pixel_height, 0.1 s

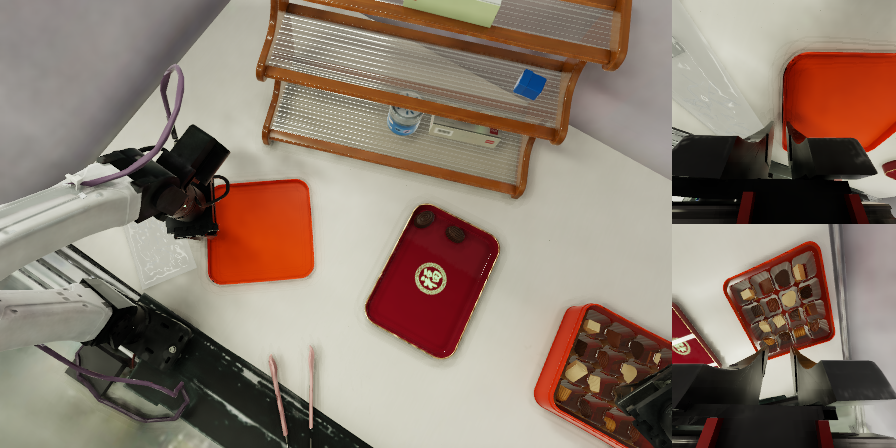R 418 630 -72, 36 88 31, 65 0 -76, 33. L -226 740 196, -4 98 18, 99 2 10, 20. Camera 762, 1 96 27, 100 -1 0

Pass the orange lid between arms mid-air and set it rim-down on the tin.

R637402132500500500499 L206230021501501499499
